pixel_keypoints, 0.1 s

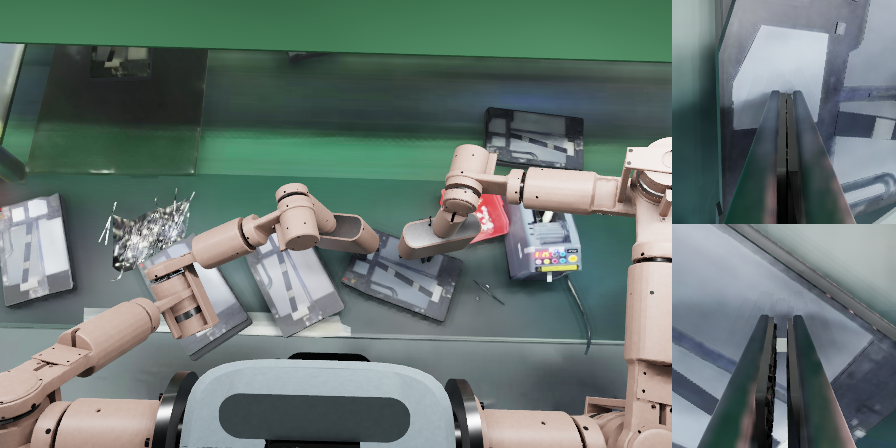R 200 72 1151, -1 34 94, 98 -19 8, 4. L 60 67 1162, 42 36 83, 87 9 -48, 0. Camera 1159, 1 -33 -94

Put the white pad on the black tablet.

R599528507586553506593551506
